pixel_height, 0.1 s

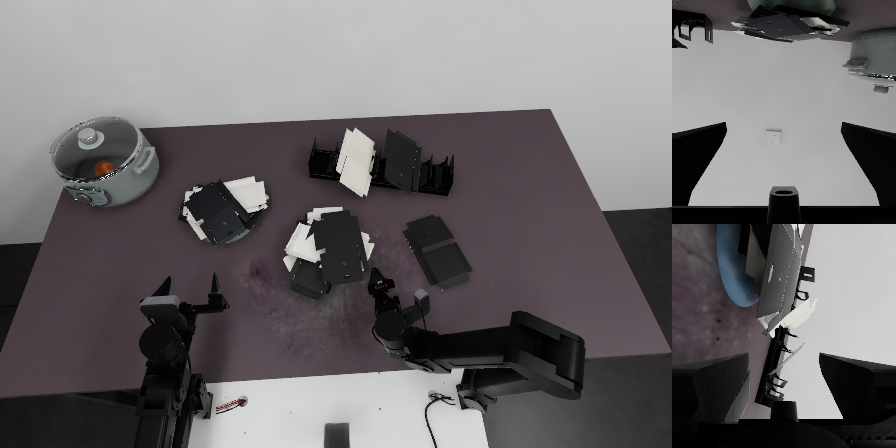R 96 871 357, -20 26 94, -22 -95 22, 65. L -334 803 329, -3 14 99, -100 9 -4, 106. Camera 986, 0 86 51, 100 1 0

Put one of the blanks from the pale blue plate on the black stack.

R374281115500504508495
